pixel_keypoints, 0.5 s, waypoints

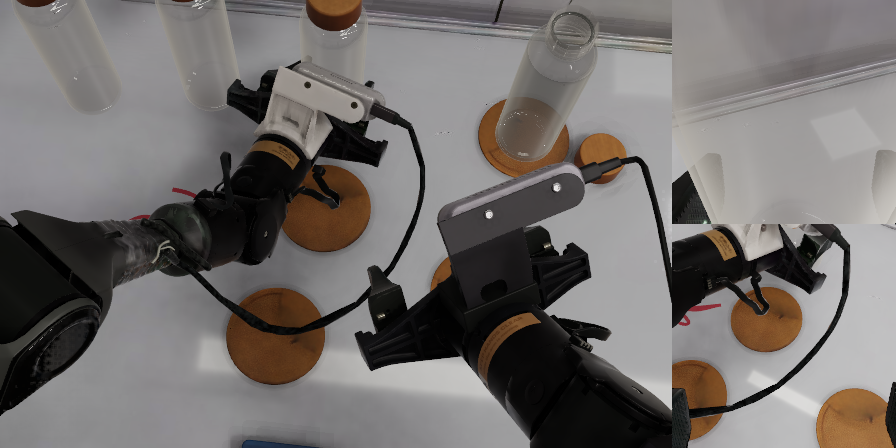R 73 27 641, -29 -37 88, 92 -36 15, 83. L -1 -147 892, 39 -66 64, 91 40 -15, 62. Camera 855, 0 -35 -94

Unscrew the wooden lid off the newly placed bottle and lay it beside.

R652655502524571505645505502 L416429436525357427473300431
